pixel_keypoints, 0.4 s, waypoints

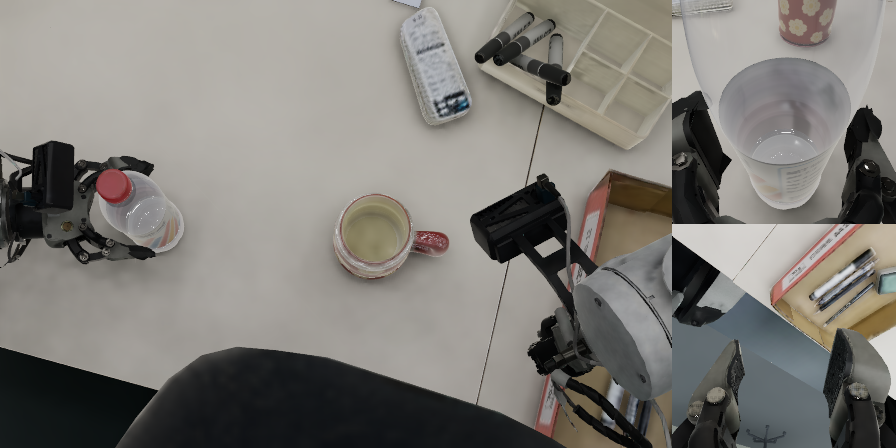R 202 97 717, 1 20 98, 88 -47 9, 59. L -211 -14 945, 98 -2 20, 6 98 -19, 85. Camera 1018, 0 -19 -98

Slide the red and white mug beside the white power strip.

R778651500693702500774633500 L116472420216547422217395425
